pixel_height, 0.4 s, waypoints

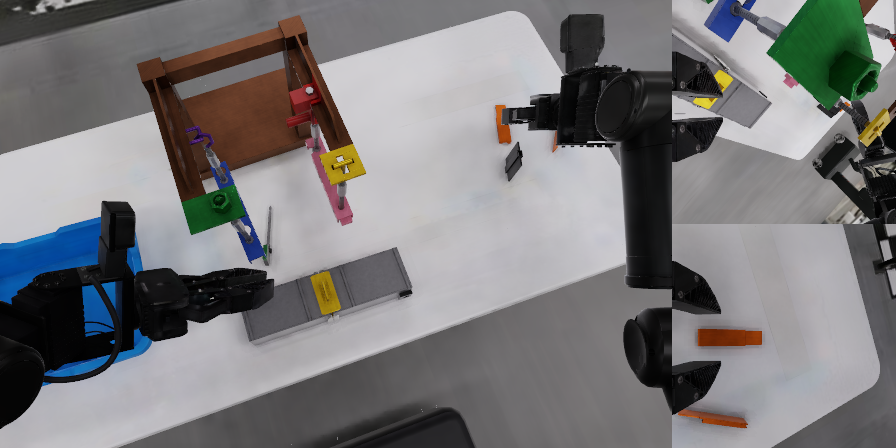R 331 728 474, -3 86 50, 100 2 1, 44. L -102 639 150, 81 51 28, 56 -56 -61, 18. Camera 817, 0 94 35, 100 0 0

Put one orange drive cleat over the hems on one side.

R507124019500502500499 L261285179500500500499
